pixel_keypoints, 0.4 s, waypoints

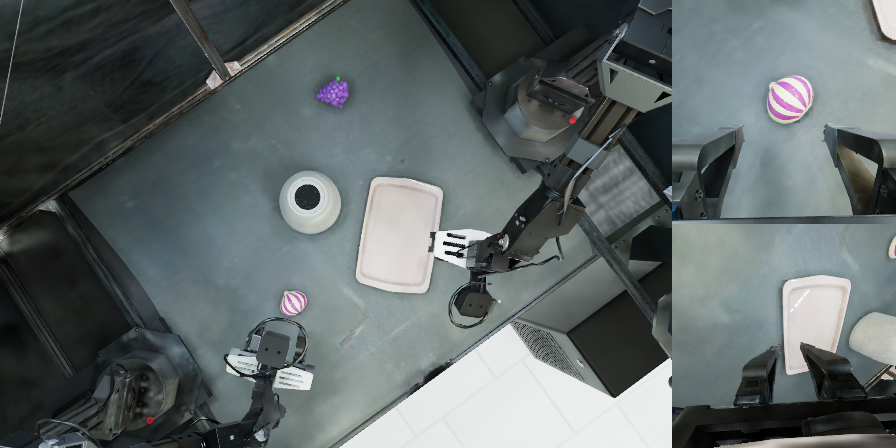R 208 44 936, -26 8 96, -96 -17 -24, 29. L -104 203 945, 15 -58 80, 97 23 -2, 61. Camera 1007, 0 -7 -100

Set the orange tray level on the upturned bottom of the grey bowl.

R628516537607518532588513534 L430737506466668506427652505
